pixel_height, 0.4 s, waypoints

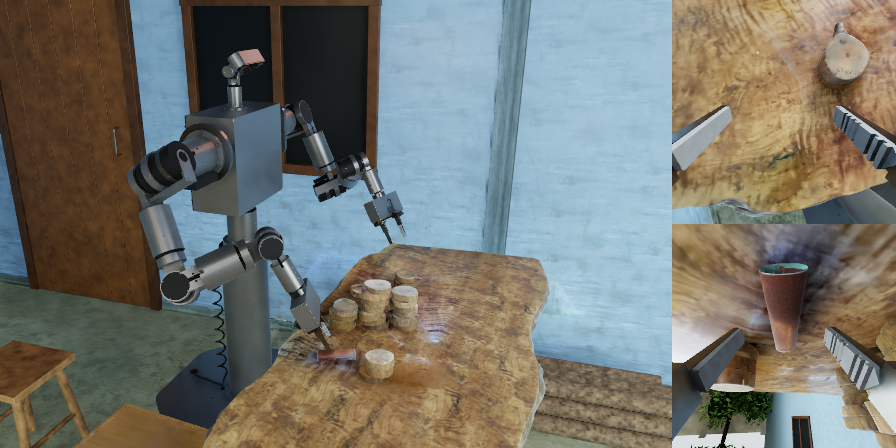R -24 817 1370, 47 88 1, -1 0 100, 62. L 213 763 1961, 40 86 -31, -62 0 -79, 78. Camera 880, 0 34 94, 100 0 0

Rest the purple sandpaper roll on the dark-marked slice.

R335352022500500500501 L397237117
